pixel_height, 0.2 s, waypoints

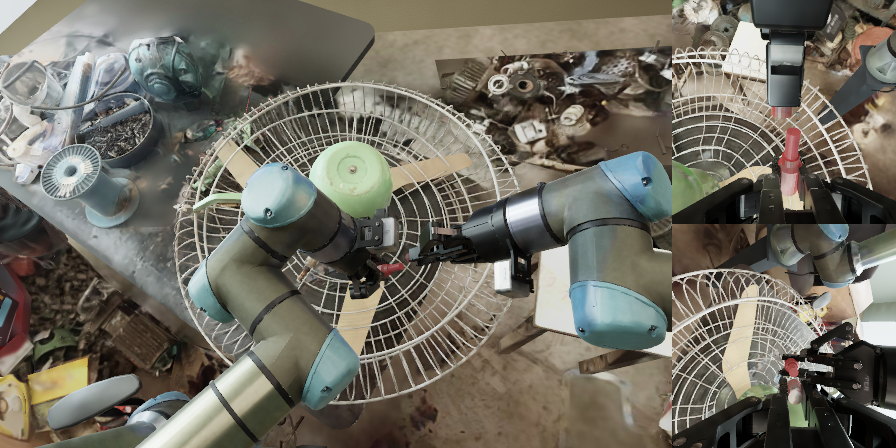R 46 665 228, -71 71 4, -71 -71 3, 16. L -17 727 224, 36 93 -2, -5 0 -100, 17. Camera 1021, -12 91 39, 99 13 0

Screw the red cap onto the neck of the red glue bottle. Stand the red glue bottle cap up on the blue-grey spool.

R415263350500500500484 L380271295500500500483
